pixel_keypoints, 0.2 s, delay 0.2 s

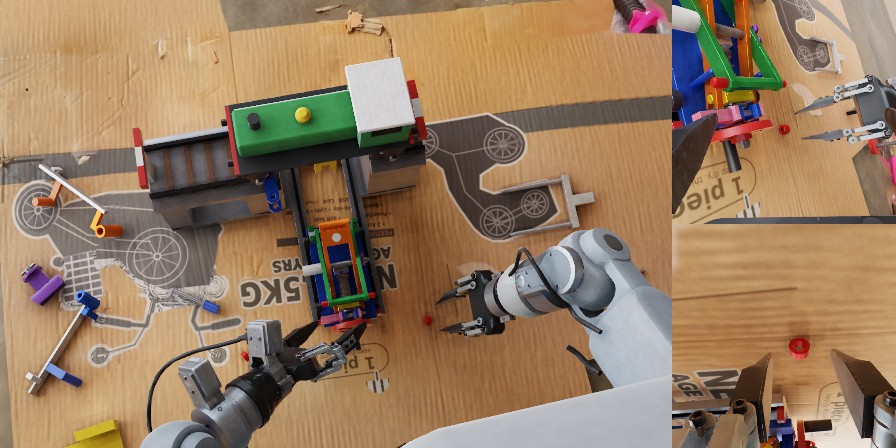R 164 141 1190, -50 29 82, 13 96 -26, 39. L 7 137 1085, 64 -48 60, 64 -8 -76, 101. Camera 1206, 0 -27 -96

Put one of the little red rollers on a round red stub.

R652614508598614507604666508 L446723500534648502479646499
